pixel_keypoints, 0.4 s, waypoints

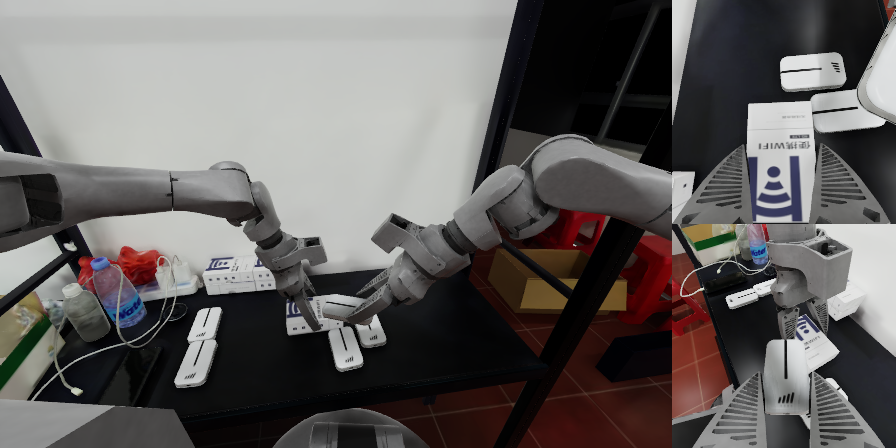R 47 168 557, -57 59 57, 37 -43 82, 61. L -56 223 700, 33 79 52, 14 51 -85, 93. Base. Camera 557, -1 -89 -46

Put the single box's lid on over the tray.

R563579500518641505528604495 L449583493469656496468609488 B500500500
